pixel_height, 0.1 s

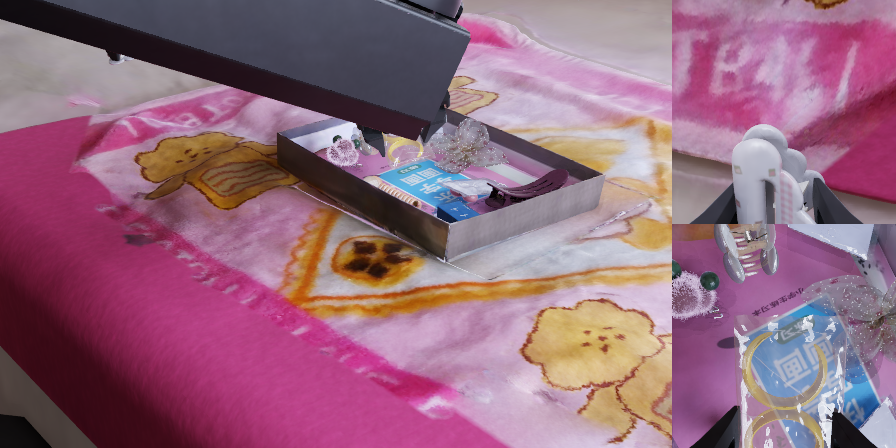R 75 421 1048, 12 86 50, 97 -22 14, 45. L -282 385 1292, 16 99 -2, -65 9 -75, 37. Camera 491, 0 45 89, 100 0 0

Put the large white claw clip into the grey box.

R410139070503501498495 L143046109501493497495
